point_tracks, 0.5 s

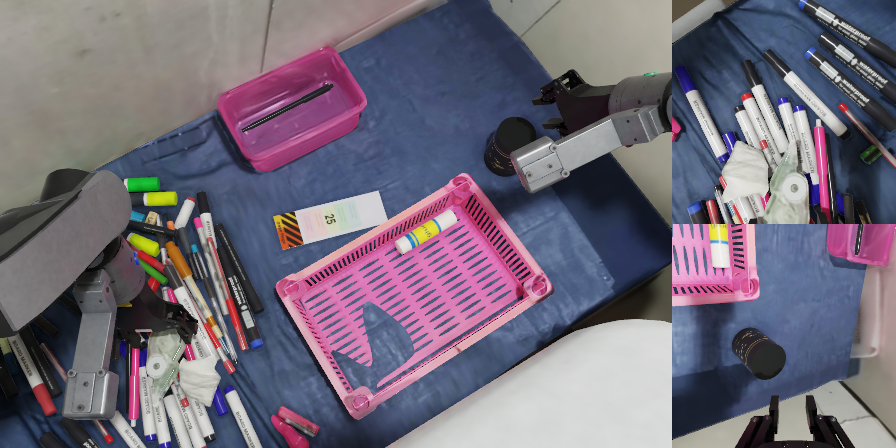R 261 -138 834, -28 -13 95, -44 -86 -24, 25. L -219 140 844, 9 55 83, -100 5 8, 58. Camera 900, 0 -35 -94
0: (614.5, 107.8, 0.719)
1: (555.5, 127.7, 0.839)
2: (542.2, 94.9, 0.828)
10: (126.3, 292.0, 0.744)
11: (129.4, 338.0, 0.847)
12: (190.6, 335.7, 0.841)

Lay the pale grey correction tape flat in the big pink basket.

0: (614.5, 107.8, 0.719)
1: (555.3, 127.2, 0.839)
2: (542.3, 95.2, 0.828)
10: (130.5, 299.8, 0.755)
11: (133.9, 343.1, 0.859)
12: (193.6, 340.9, 0.853)
